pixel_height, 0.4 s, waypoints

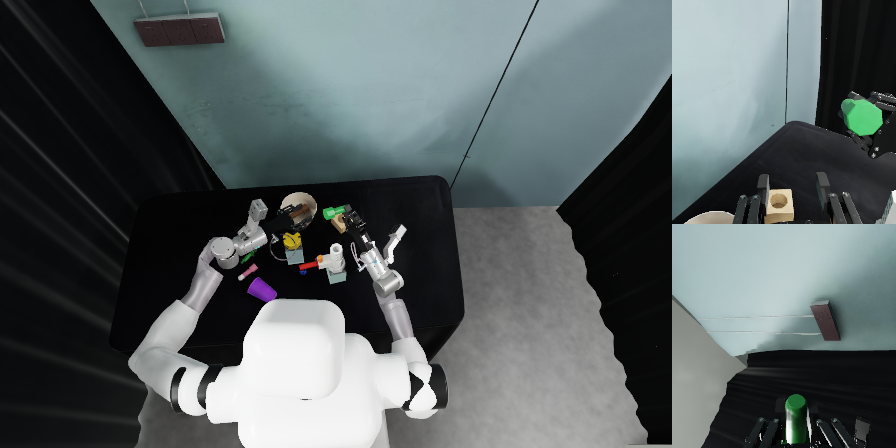R 36 999 604, -49 -48 73, -38 87 32, 20. L -94 1036 613, 81 12 57, 58 -5 -81, 48. Camera 1296, 1 87 49, 100 -1 0

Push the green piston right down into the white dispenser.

R346210297500500500480 L317223297516503443501
